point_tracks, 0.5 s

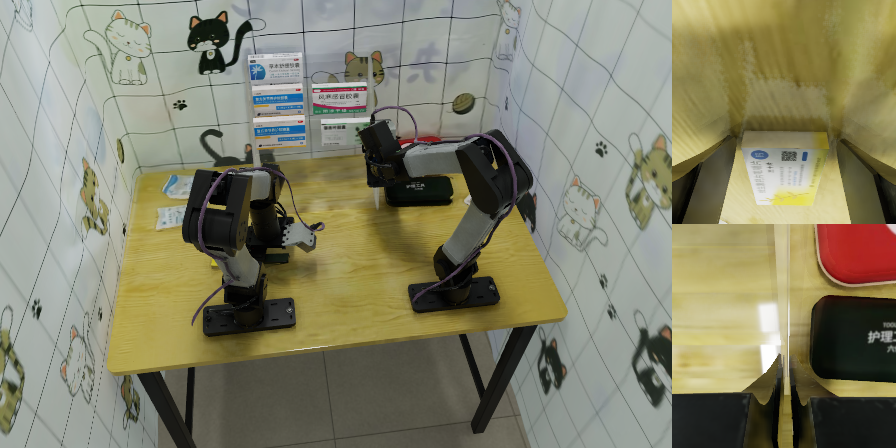R 104 -114 1422, -8 -14 99, 99 -9 7, 4. L -183 79 1343, 7 67 74, -6 74 -67, 78. Camera 1069, 0 -67 -74
0: (385.2, 181.7, 1.303)
1: (372.7, 179.2, 1.421)
2: (382.2, 178.4, 1.423)
10: (249.9, 223.2, 1.255)
11: (255.9, 273.6, 1.311)
12: (262.1, 241.3, 1.376)

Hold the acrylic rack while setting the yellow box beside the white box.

0: (385.2, 181.7, 1.303)
1: (373.5, 179.1, 1.421)
2: (381.4, 178.5, 1.423)
10: (249.9, 223.3, 1.255)
11: (256.3, 271.2, 1.315)
12: (261.7, 243.5, 1.371)
